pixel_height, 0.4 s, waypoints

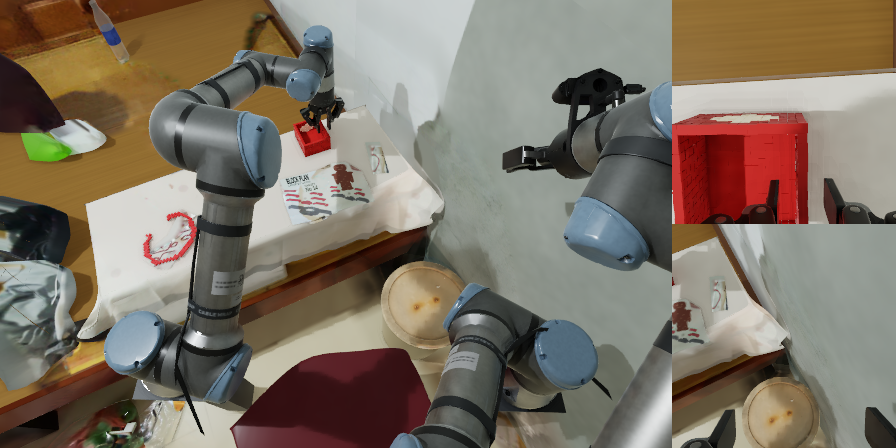R 331 535 424, -1 87 49, 100 3 -2, 87. L -57 910 891, 0 100 -1, 92 0 38, 34. Camera 963, -2 86 51, 100 2 0

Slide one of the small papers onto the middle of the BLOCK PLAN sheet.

L323119088501500500501
